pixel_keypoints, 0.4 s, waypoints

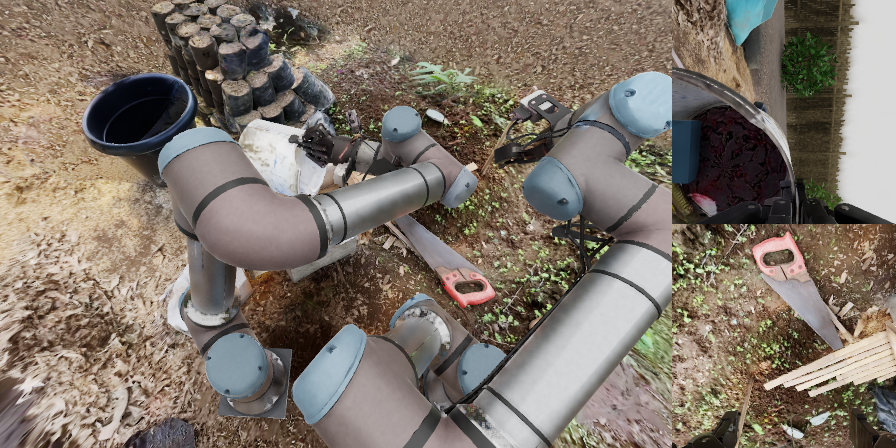R 379 -125 736, 3 5 100, -100 -1 3, 87. L -102 -207 897, -92 -28 27, -8 -56 -82, 5. Camera 1064, 0 -52 -85

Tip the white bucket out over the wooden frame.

L530447574491407529489413522
